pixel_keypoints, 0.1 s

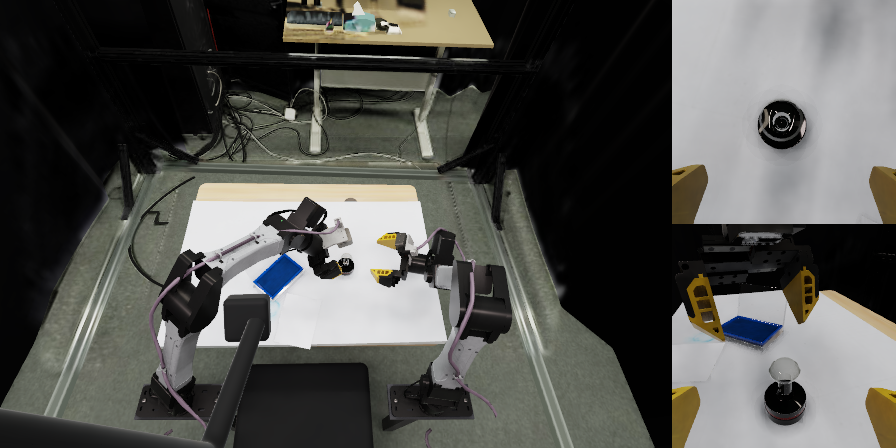R 118 91 993, -97 -16 18, 24 -79 57, 93. L -7 89 1003, 56 35 75, 25 79 -56, 93. Camera 989, 3 -56 -83

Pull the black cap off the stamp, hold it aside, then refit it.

R584560500538576498545522502 L465521477498568475489513480
